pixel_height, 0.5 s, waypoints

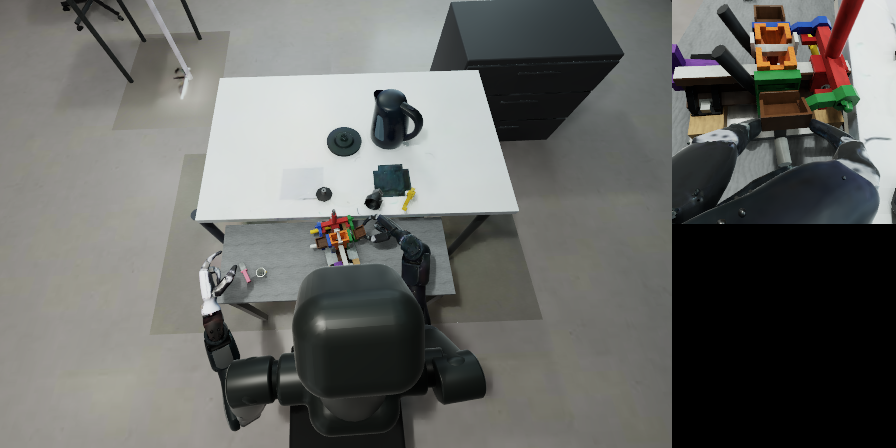R 90 1052 430, -79 61 -6, -13 -7 99, 38, tips -1 95 168, -4 155 182, -10 98 117, -31 99 119, -48 100 120. L -359 932 281, 69 -2 73, -67 -42 62, 53, tips -7 102 160, -6 177 167, 8 110 110, 33 113 109, 41 114 111. Camera 1092, -1 92 40, 100 2 0

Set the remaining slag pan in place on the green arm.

R363232034499499500462t500500500i500500500 L227261161500500500497t500500500i500500500
